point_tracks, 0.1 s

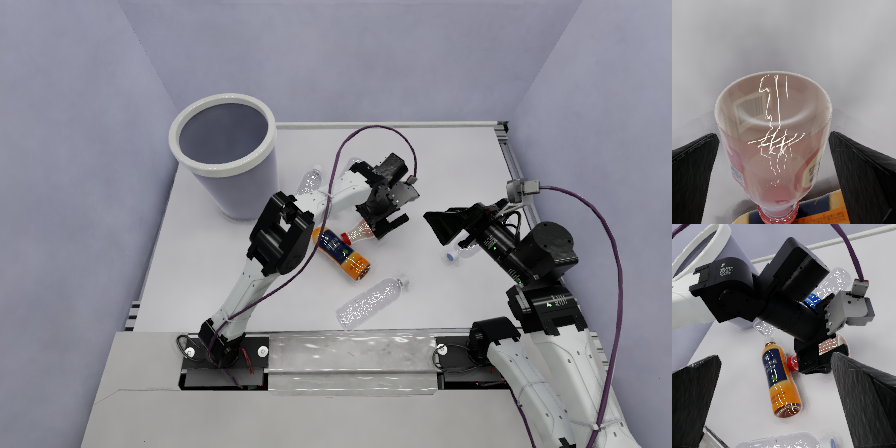R 219 -24 661, -54 -71 45, 73 -12 67, 86. L 108 1 936, 29 34 89, 46 77 -45, 85. Camera 851, 0 -49 -87
0: (486.7, 256.3, 0.606)
1: (428.9, 214.8, 0.625)
2: (455.1, 209.7, 0.697)
10: (364.4, 208.5, 0.829)
11: (382.7, 238.8, 0.913)
12: (364.3, 210.9, 0.960)

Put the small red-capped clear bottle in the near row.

0: (486.7, 256.3, 0.606)
1: (428.9, 214.8, 0.625)
2: (455.1, 209.7, 0.696)
10: (364.3, 207.8, 0.827)
11: (382.6, 237.5, 0.912)
12: (364.7, 210.5, 0.957)
